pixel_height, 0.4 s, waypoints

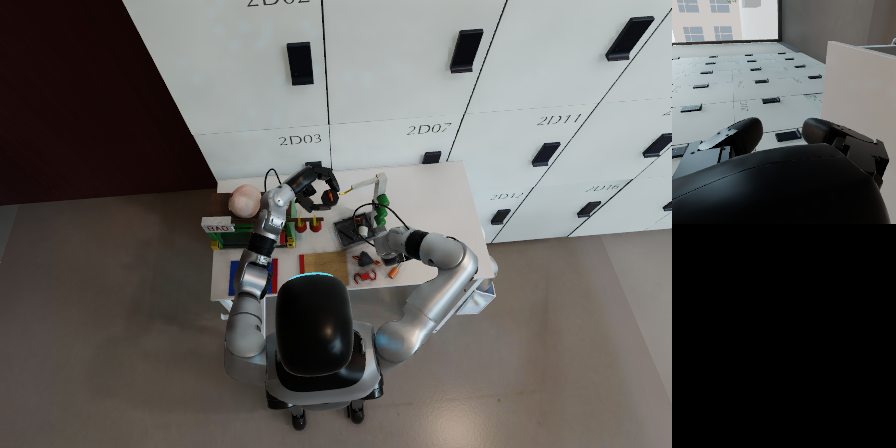R 190 938 410, 95 25 17, -25 97 -2, 32, tips -16 65 127, -16 105 125, -50 44 58. L -32 860 515, 79 55 -29, 41 -12 90, 41, tips 11 59 124, 13 109 132, 46 41 54. Camera 1085, -2 89 46, 100 2 0

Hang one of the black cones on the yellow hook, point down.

R420249146500500500507t500500500i500499500 L333197233502502499459i500500500
